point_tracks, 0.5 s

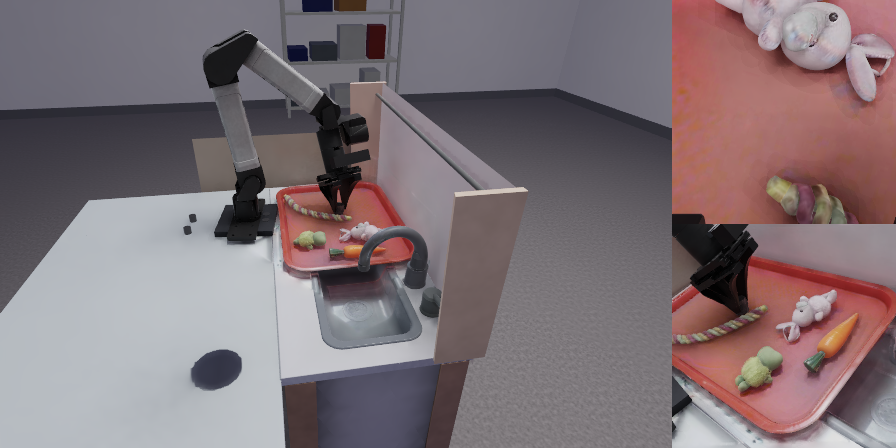R 8 -46 1061, 24 96 12, -89 27 -37, 24. Camera 524, 0 -86 -51
0: (327.7, 161.0, 1.046)
1: (346.4, 204.1, 1.069)
2: (331.5, 208.4, 1.053)

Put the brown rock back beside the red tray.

0: (335.5, 156.7, 1.046)
1: (350.8, 200.9, 1.065)
2: (344.0, 202.9, 1.057)
